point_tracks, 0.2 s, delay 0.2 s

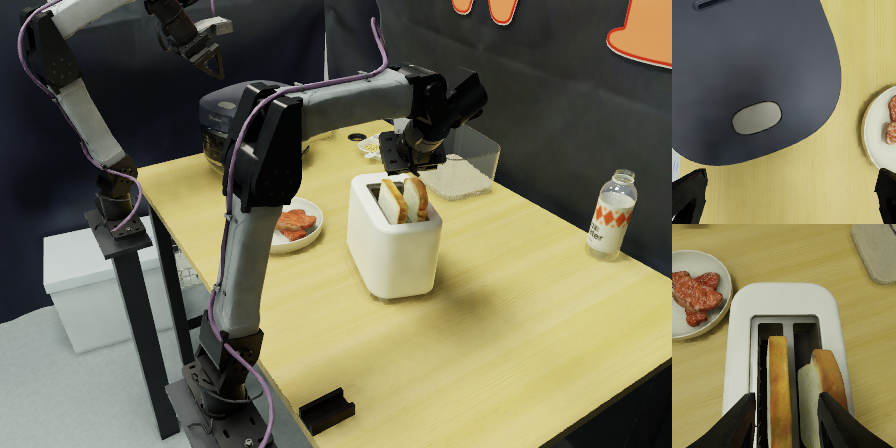R 114 -106 983, -12 20 97, 98 -15 15, 33. L -288 -356 1279, 42 59 69, 54 45 -72, 90. Camera 697, 0 -84 -54
0: (418.5, 140.5, 0.867)
1: (386.2, 166.2, 0.979)
2: (414.8, 162.3, 0.987)
10: (178.7, 25.5, 1.197)
11: (220.0, 75.2, 1.240)
12: (202.1, 63.5, 1.318)

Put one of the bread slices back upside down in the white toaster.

0: (415.7, 147.2, 0.876)
1: (381.1, 170.4, 0.987)
2: (408.9, 167.1, 0.998)
